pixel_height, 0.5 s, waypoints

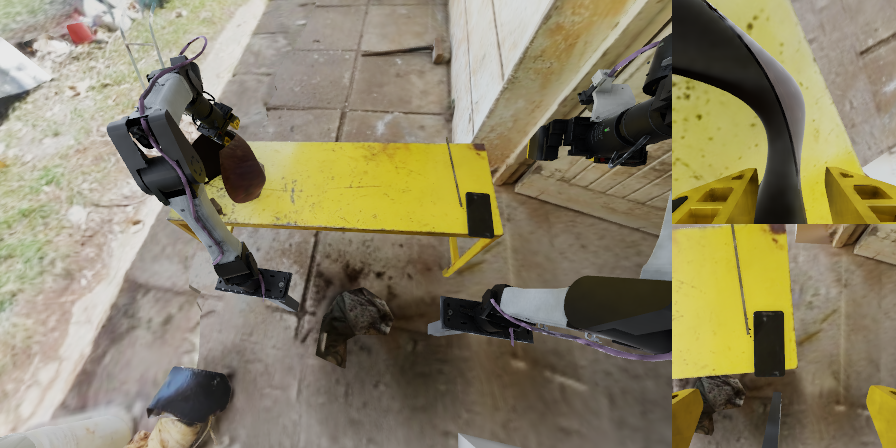R 405 409 331, 7 90 43, 99 0 -15, 94. L -376 559 602, 7 94 34, 52 -32 79, 38. Camera 707, -7 90 44, 100 8 0

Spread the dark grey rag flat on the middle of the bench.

R566154298 L225125218499507501502
